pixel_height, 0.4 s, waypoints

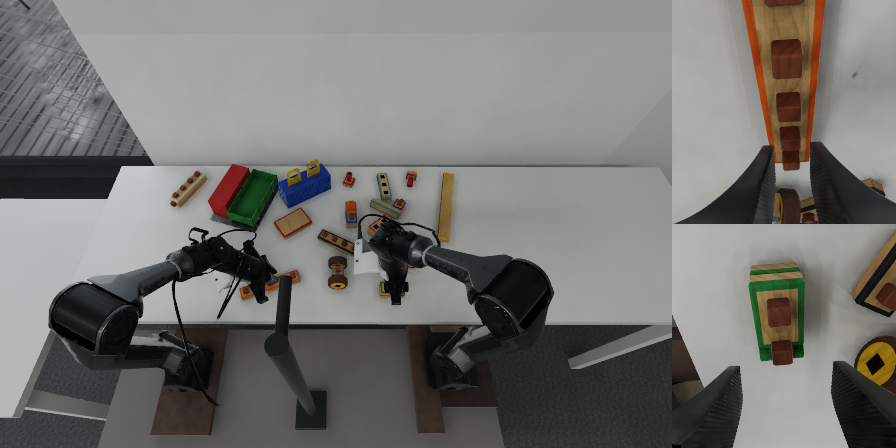R 157 810 361, 24 97 5, 2 -6 100, 51. L -159 833 381, 44 88 18, -34 -2 94, 19. Camera 889, 0 84 54, 100 0 0

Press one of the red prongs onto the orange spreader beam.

R384262110513550519501 L272276056500500500499
